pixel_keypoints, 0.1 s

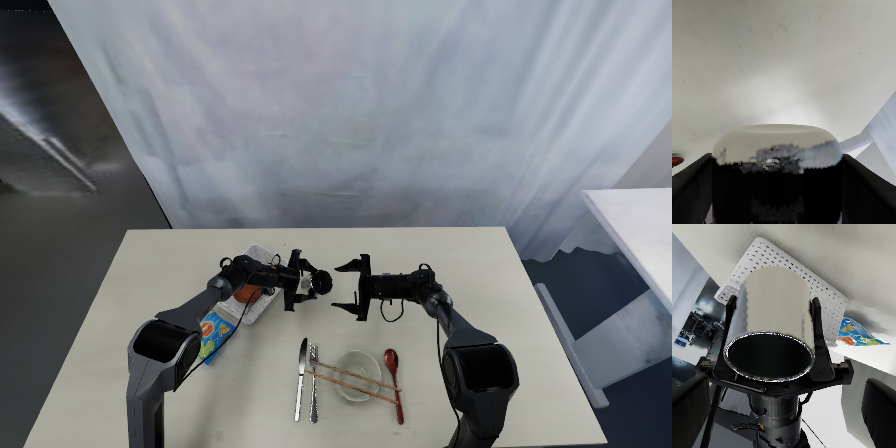R 9 163 877, -86 10 50, -9 94 -33, 83. L -66 169 950, 71 29 64, 9 -94 32, 66. Camera 955, 3 -66 -75

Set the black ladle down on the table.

R543593510503561511499624507 L442579498478571496475613499
